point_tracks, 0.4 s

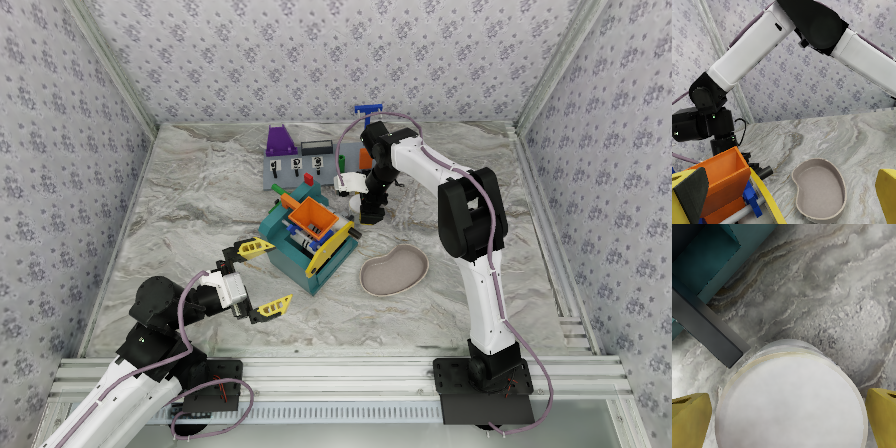R 67 -48 961, -33 51 80, -10 -86 50, 78. L -102 85 639, 93 -35 11, 36 91 -21, 85. Camera 855, -1 -50 -86
0: (381.1, 178.0, 0.866)
1: (363.9, 221.6, 0.937)
2: (358.9, 190.5, 0.986)
10: (211.3, 298.3, 0.627)
11: (287.9, 301.6, 0.628)
12: (267.9, 245.2, 0.650)

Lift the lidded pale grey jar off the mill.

0: (380.9, 178.7, 0.870)
1: (363.9, 222.1, 0.941)
2: (358.9, 190.9, 0.990)
10: (211.3, 298.4, 0.627)
11: (287.9, 301.8, 0.628)
12: (267.9, 245.0, 0.650)
